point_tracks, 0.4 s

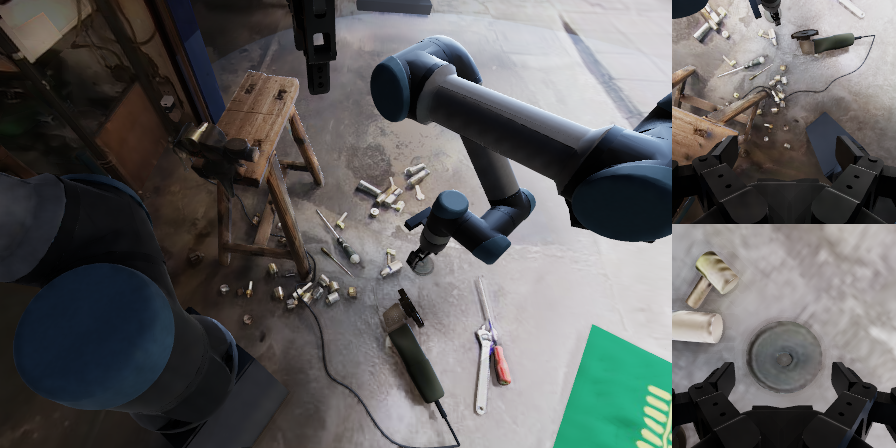R 274 109 1004, 0 55 84, 83 -46 30, 85. L -28 -179 359, 0 57 82, 22 80 -55, 85. Camera 506, 0 -55 -83
0: (433.5, 239.4, 0.904)
1: (410.9, 267.5, 0.988)
2: (436.2, 250.9, 1.020)
10: (301.2, -81.4, 0.260)
11: (320.3, 90.5, 0.330)
12: (303.3, 40.6, 0.388)

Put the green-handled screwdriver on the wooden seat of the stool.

0: (405.1, 223.2, 0.871)
1: (384.1, 253.4, 0.956)
2: (411.5, 237.2, 0.987)
10: (301.1, -81.3, 0.260)
11: (320.2, 90.6, 0.330)
12: (303.2, 40.7, 0.388)
